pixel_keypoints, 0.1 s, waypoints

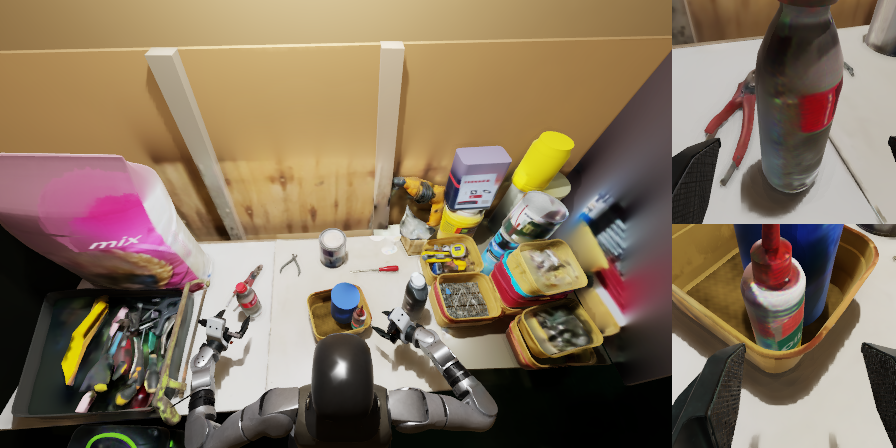R 141 314 958, -71 -13 69, 61 -61 51, 56. L -321 291 951, 25 -56 79, 97 18 -18, 82. Camera 1065, 1 -62 -78

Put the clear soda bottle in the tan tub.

R578665494539653494552626491 L378683498414640499385628497
